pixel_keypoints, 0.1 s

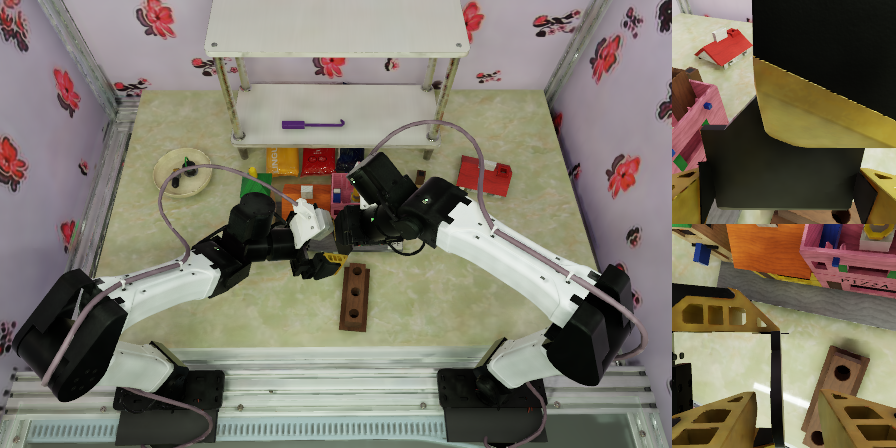R 29 12 850, -41 15 90, 91 -4 42, 30. L 0 32 879, 90 -4 44, 27 84 -48, 69. Camera 952, 0 -49 -87

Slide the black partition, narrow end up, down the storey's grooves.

R546494503499510501526507504 L439531500504542511497510489
